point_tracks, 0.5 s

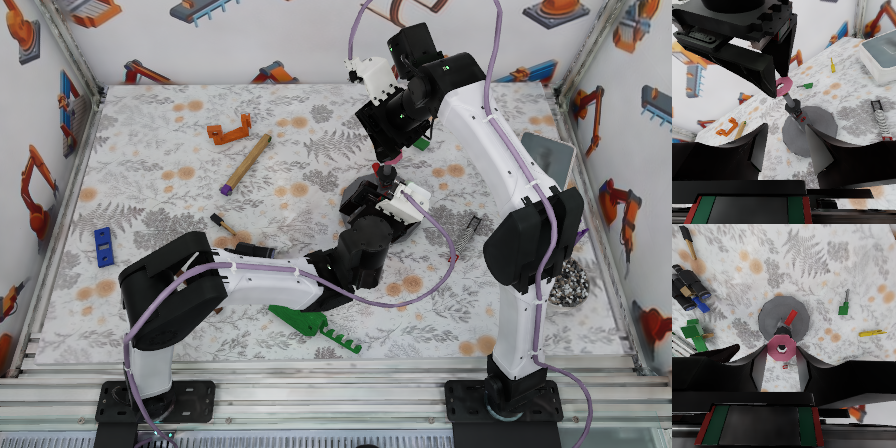R 96 -139 929, -37 14 92, 68 -63 37, 46. L 77 -54 913, 29 -79 54, 86 46 21, 59. Camera 948, 1 -50 -87
0: (423.3, 126.5, 0.818)
1: (377.0, 157.9, 0.916)
2: (400.3, 137.3, 0.941)
10: (361.6, 248.5, 0.848)
11: (397.5, 204.0, 0.922)
12: (360.0, 183.2, 0.905)

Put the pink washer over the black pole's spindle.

0: (422.2, 129.9, 0.824)
1: (384.8, 153.3, 0.931)
2: (391.9, 146.9, 0.938)
10: (361.6, 248.4, 0.848)
11: (397.7, 204.1, 0.921)
12: (359.9, 183.1, 0.905)
